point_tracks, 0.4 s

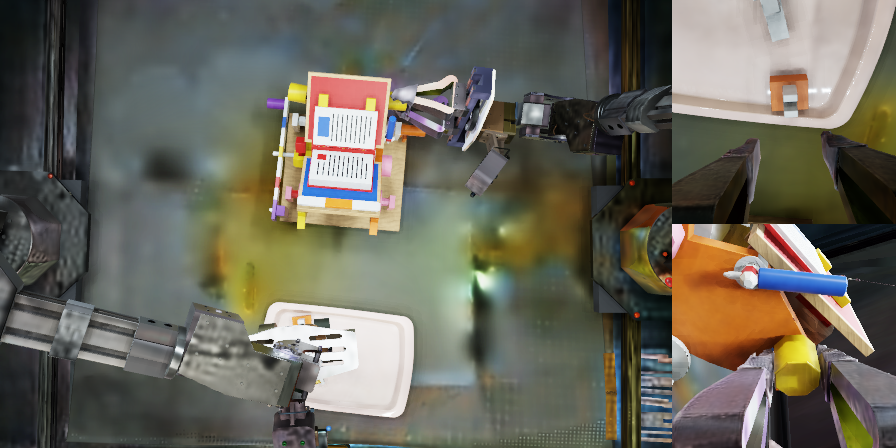R 83 -162 739, -99 -10 2, 2 -31 -95, 22. L -47 147 750, 2 5 100, -100 8 1, 32. Camera 846, -1 -4 -100
0: (489.8, 109.9, 0.737)
1: (397.1, 109.0, 0.759)
2: (401.0, 92.7, 0.719)
10: (292.4, 349.5, 0.631)
11: (281.7, 335.5, 0.751)
12: (320.0, 332.4, 0.750)

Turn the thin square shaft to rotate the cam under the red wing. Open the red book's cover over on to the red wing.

0: (489.9, 110.4, 0.737)
1: (398.2, 105.1, 0.749)
2: (400.0, 97.3, 0.730)
10: (293.0, 347.5, 0.637)
11: (281.3, 333.2, 0.757)
12: (319.9, 330.1, 0.757)
